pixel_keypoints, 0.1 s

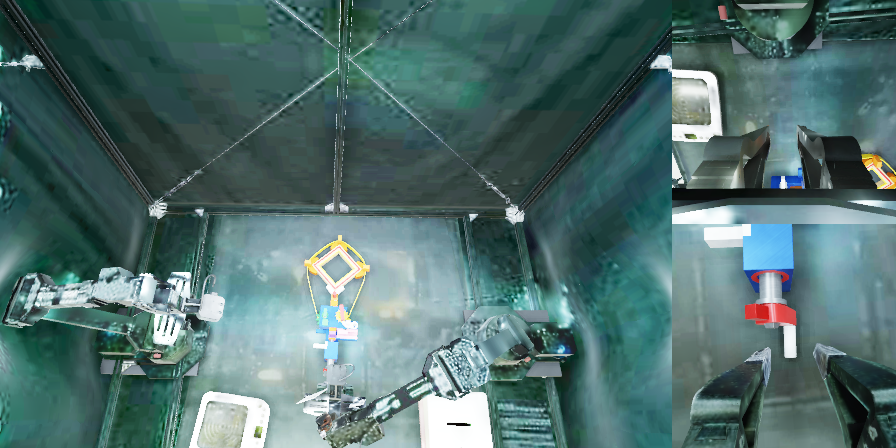R -4 434 1099, 2 -14 99, 100 6 -1, 30. L -336 212 945, 10 44 89, 8 -90 43, 21. Camera 1231, 2 -44 -90

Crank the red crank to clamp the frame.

R497782507488741506510743506 L334618507358624508354655505
